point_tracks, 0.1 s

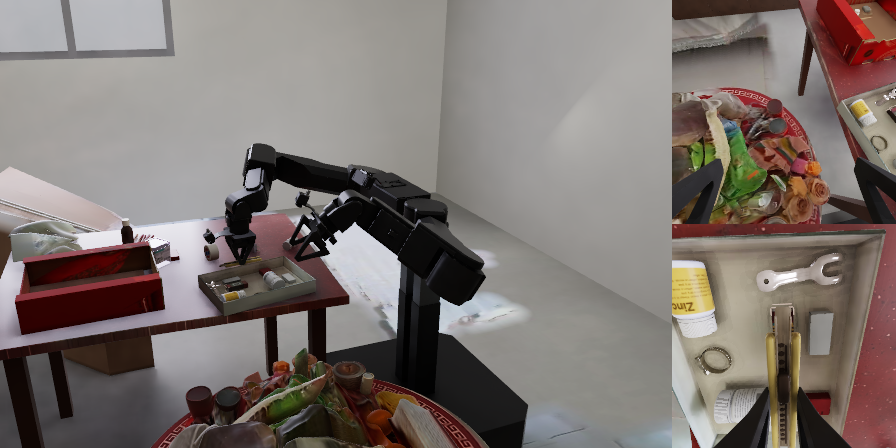R -280 105 1739, -1 94 35, -49 -31 82, 19. L -94 60 1430, -78 63 7, -19 -34 92, 99. Base. Camera 803, 0 -94 -34
0: (239.0, 221.6, 1.697)
1: (243.2, 262.3, 1.723)
2: (238.5, 257.5, 1.754)
10: (335.5, 217.5, 1.422)
11: (293.9, 239.8, 1.484)
12: (300.4, 258.3, 1.375)
base: (0.000, 0.000, 0.000)

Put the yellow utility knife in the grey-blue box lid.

0: (240.0, 228.0, 1.678)
1: (243.1, 267.9, 1.711)
2: (240.5, 265.4, 1.727)
10: (335.5, 217.6, 1.422)
11: (293.9, 239.9, 1.485)
12: (300.4, 258.3, 1.375)
